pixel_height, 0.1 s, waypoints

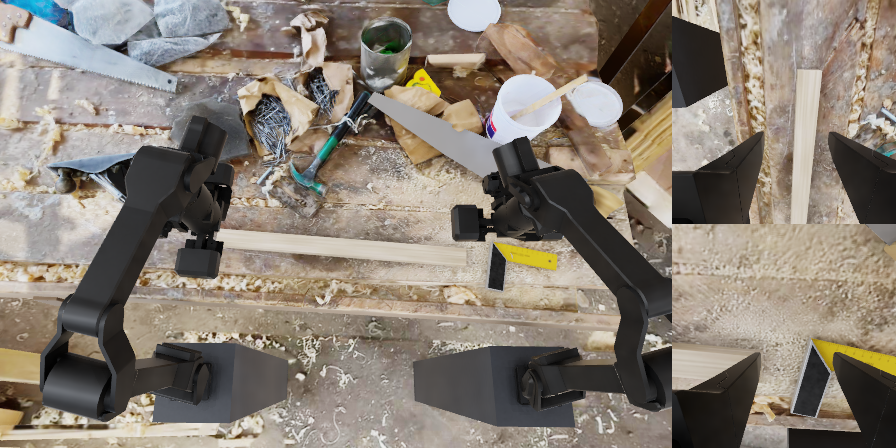R 288 822 257, -2 100 9, 100 2 1, 53. L -205 749 235, 1 100 0, 8 0 100, 48. Camera 895, 0 95 32, 100 1 0

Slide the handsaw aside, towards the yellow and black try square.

R479206082511477500504 L218232146500499501502
